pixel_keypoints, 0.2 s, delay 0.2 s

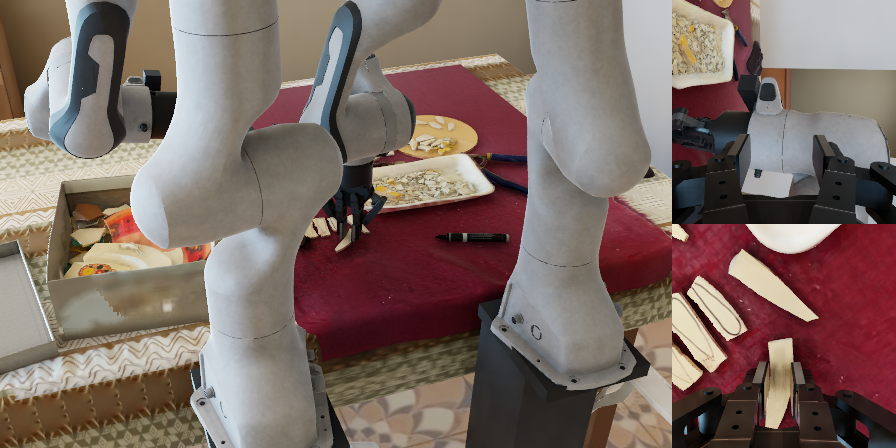R 24 10 1397, -1 83 56, 93 21 -29, 15. L -148 -175 1270, 93 -3 36, 16 -85 -50, 42. Camera 807, 0 -84 -55

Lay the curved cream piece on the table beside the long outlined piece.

R513427508508511505518514508 L337339500412315500408366500
